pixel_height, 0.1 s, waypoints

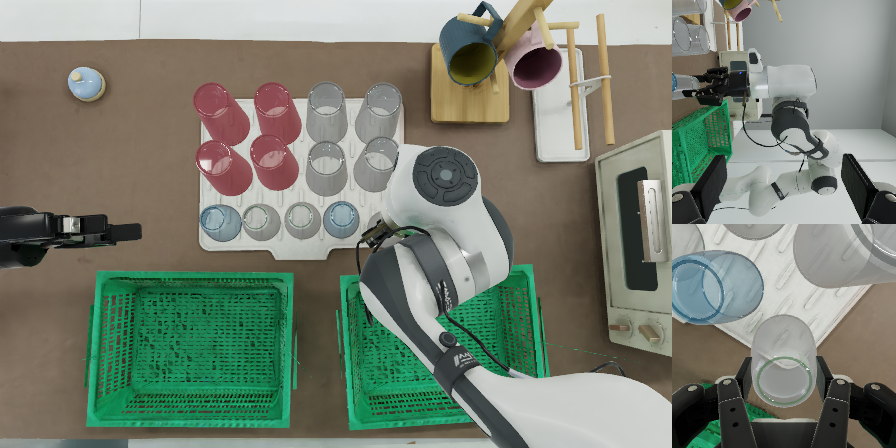R 113 797 86, -3 100 -3, 81 4 58, 58. L -249 541 53, 100 -1 8, 0 -100 -1, 87. Camera 879, 2 99 11, 100 -2 0

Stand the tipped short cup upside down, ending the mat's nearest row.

R388215079503501496460 L126225334500500500499
